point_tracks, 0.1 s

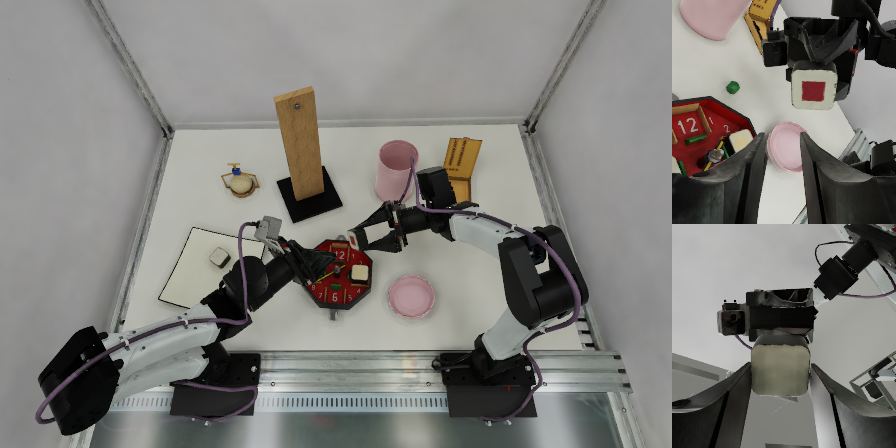R 60 26 864, -96 23 17, 27 94 23, 42. L -24 65 855, 72 -57 40, 53 8 -84, 27. Camera 970, -3 -49 -87
0: (419.5, 223.1, 0.843)
1: (360.4, 222.5, 0.857)
2: (367.7, 249.3, 0.871)
10: (281.5, 290.3, 0.807)
11: (330.7, 256.0, 0.835)
12: (319.5, 252.9, 0.875)

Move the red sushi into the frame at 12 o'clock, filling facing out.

0: (419.6, 222.9, 0.843)
1: (363.0, 231.4, 0.862)
2: (365.3, 240.1, 0.866)
10: (281.8, 290.3, 0.805)
11: (331.2, 255.8, 0.832)
12: (320.0, 252.5, 0.872)
